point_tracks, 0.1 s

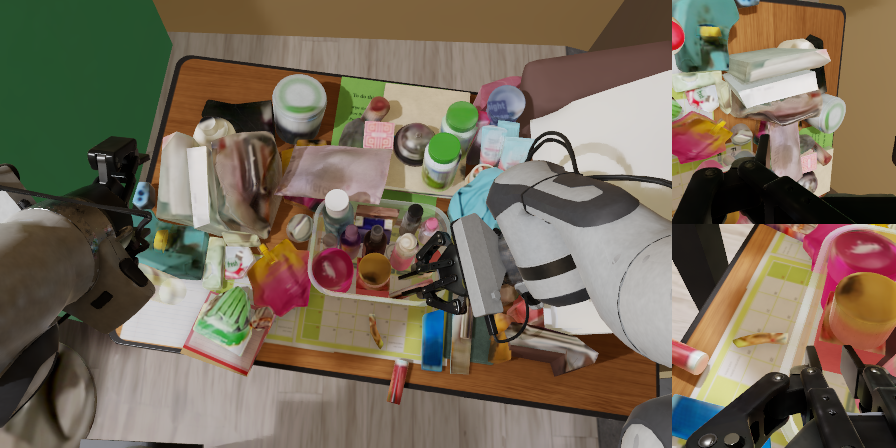R 119 99 963, -75 30 59, -18 -95 26, 22. L -231 -37 704, 7 -30 95, 9 -95 -31, 87. Camera 1034, 0 -29 -96
0: (474.3, 265.6, 0.893)
1: (411.6, 297.3, 0.958)
2: (406.2, 272.0, 0.969)
10: (96.1, 223.3, 0.590)
11: (141.9, 148.9, 0.687)
12: (142.6, 235.5, 0.720)

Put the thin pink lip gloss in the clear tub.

0: (475.2, 264.6, 0.884)
1: (411.8, 296.6, 0.949)
2: (406.4, 271.3, 0.960)
10: (96.1, 223.3, 0.590)
11: (141.9, 148.8, 0.687)
12: (142.6, 235.7, 0.720)
